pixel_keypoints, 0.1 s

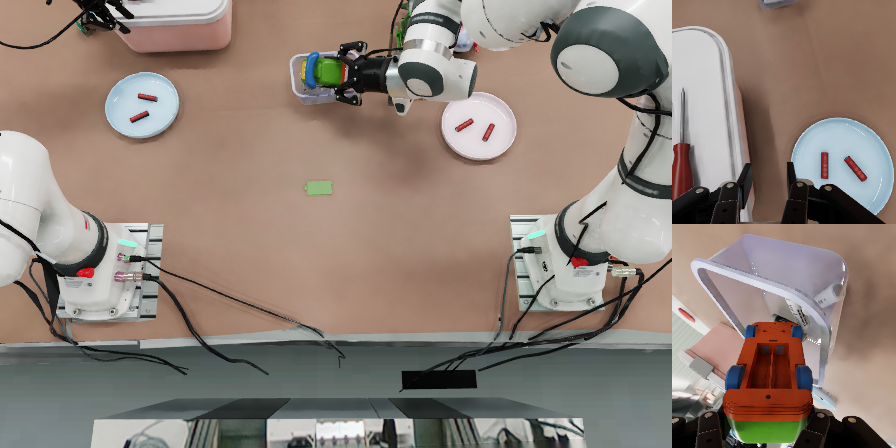R -21 -363 1071, -84 -21 49, -9 96 27, 61. L -480 -461 1021, 38 26 89, -14 97 -22, 36. Camera 1030, -1 -28 -96

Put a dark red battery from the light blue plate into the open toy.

R534277493491261500490288489 L268213545294278548300252548
